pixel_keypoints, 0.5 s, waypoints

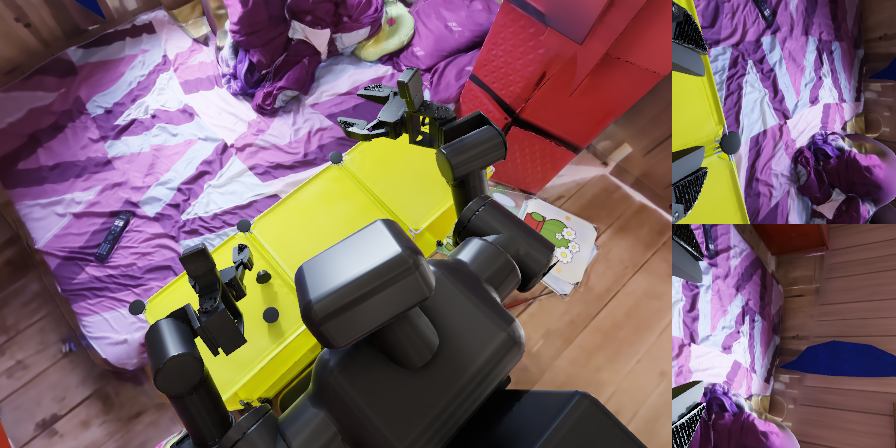R 22 -285 930, -82 -35 46, 52 -78 35, 82. L -262 70 876, -28 -42 86, 91 -40 10, 62. Camera 963, 0 -39 -92

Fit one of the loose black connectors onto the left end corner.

L416594529437566540409590546
